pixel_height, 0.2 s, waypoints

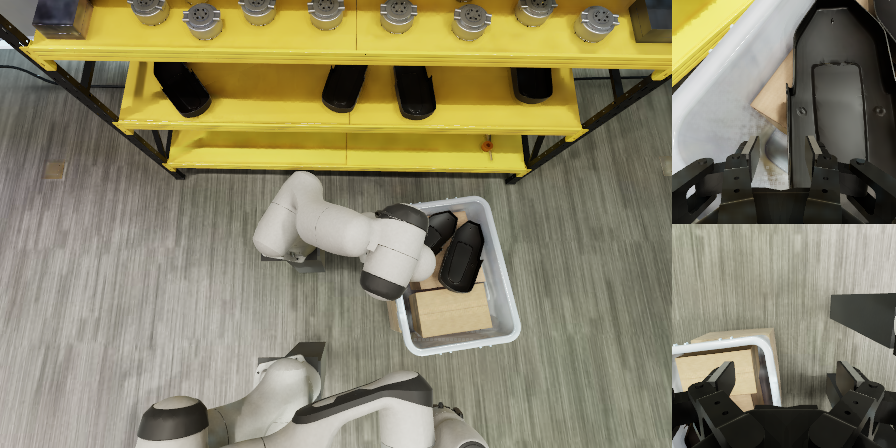R 217 937 -252, 0 100 -2, -100 0 -2, 85. L 282 1334 276, 31 89 34, 67 5 -74, 39. Camera 1648, 0 97 23, 100 0 0

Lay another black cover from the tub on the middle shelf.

L406236322500499496501
